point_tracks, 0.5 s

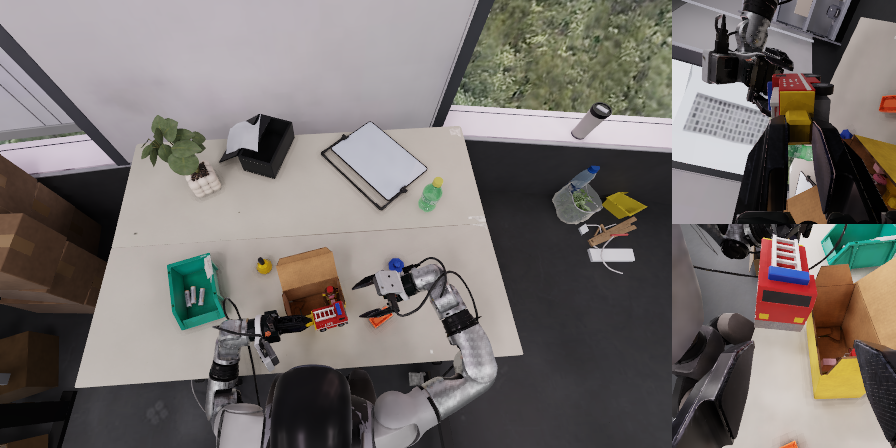R 56 177 782, -88 38 30, -22 -86 45, 61. L -66 221 767, 99 -16 6, 6 66 75, 14. Camera 1002, 0 -43 -90
0: (409.4, 284.0, 0.746)
1: (365.0, 318.6, 0.763)
2: (355.9, 284.6, 0.800)
10: (253.4, 331.5, 0.759)
11: (307.6, 325.5, 0.780)
12: (305.7, 318.7, 0.754)

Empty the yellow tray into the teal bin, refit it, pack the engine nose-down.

0: (409.6, 283.9, 0.745)
1: (365.1, 318.8, 0.761)
2: (355.8, 284.2, 0.798)
10: (246.0, 319.5, 0.747)
11: (301.1, 316.0, 0.766)
12: (300.4, 308.9, 0.758)
